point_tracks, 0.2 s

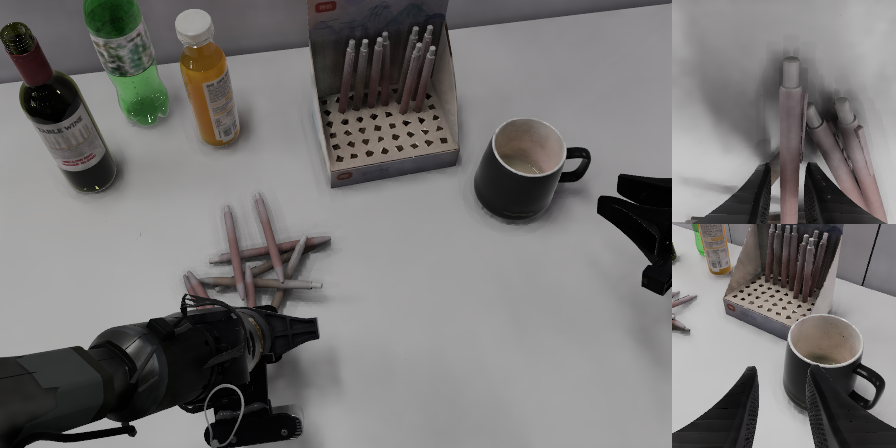R 263 -24 622, -67 -39 63, 70 -62 36, 25. L -86 116 707, 3 10 99, -99 14 2, 18. Camera 697, 0 -50 -87
0: (761.7, 252.4, 0.545)
1: (608.6, 213.0, 0.613)
2: (635.6, 183.3, 0.630)
10: (232.6, 344.6, 0.587)
11: (236.1, 338.1, 0.707)
12: (271.9, 333.1, 0.706)

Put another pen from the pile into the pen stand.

0: (762.0, 252.1, 0.545)
1: (608.9, 212.6, 0.613)
2: (635.7, 183.2, 0.630)
10: (234.2, 346.0, 0.591)
11: (244.9, 338.5, 0.711)
12: (263.7, 336.0, 0.711)
